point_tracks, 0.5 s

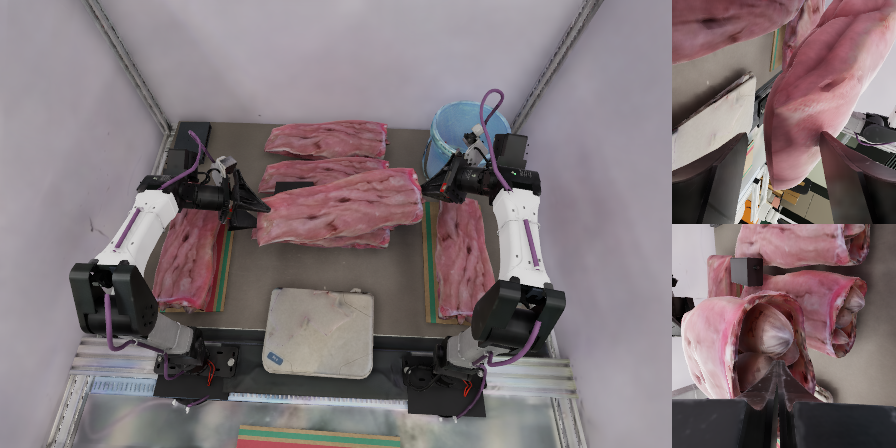R 203 -83 851, -66 -21 72, 64 36 68, 0. L -177 -22 858, 88 7 47, 43 -54 -72, 60. Camera 968, 0 -47 -88
0: (470.6, 195.9, 0.765)
1: (420.8, 186.4, 0.844)
2: (424.9, 190.0, 0.858)
10: (207.3, 210.5, 0.802)
11: (265.5, 205.0, 0.829)
12: (256.2, 224.0, 0.887)

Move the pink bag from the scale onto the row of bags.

0: (456.9, 165.4, 0.756)
1: (405.5, 154.7, 0.823)
2: (409.0, 158.8, 0.839)
10: (211.0, 169.6, 0.774)
11: (270.6, 162.5, 0.790)
12: (264.6, 183.3, 0.848)
